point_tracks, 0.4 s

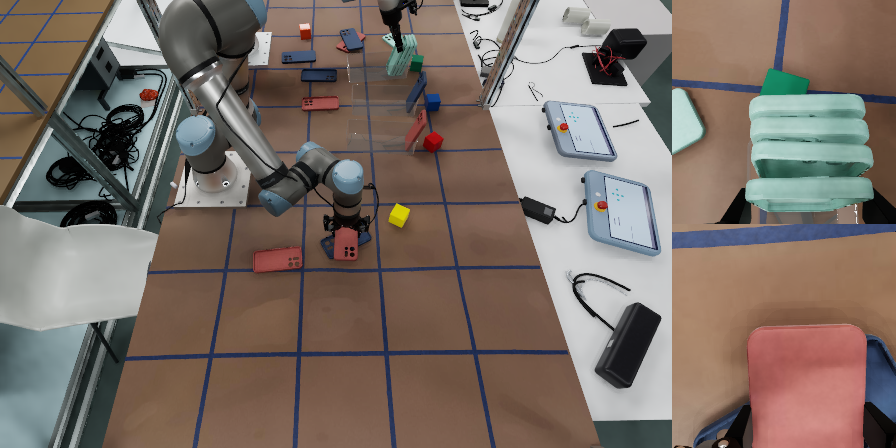R 33 33 1117, 2 50 87, 100 3 -3, 73. L 254 -728 1426, 34 44 83, 10 86 -50, 74. Camera 1006, -1 -50 -87
0: (346.8, 214.9, 1.012)
1: (331.8, 234.0, 1.118)
2: (360.9, 234.9, 1.115)
10: (392.5, 18.1, 1.326)
11: (400.7, 52.7, 1.403)
12: (396.3, 38.6, 1.450)

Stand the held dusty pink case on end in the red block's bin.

0: (347.5, 194.0, 0.956)
1: (335.4, 215.4, 1.063)
2: (358.4, 218.6, 1.056)
10: (386.0, 2.5, 1.257)
11: (394.5, 41.0, 1.333)
12: (386.8, 24.9, 1.387)
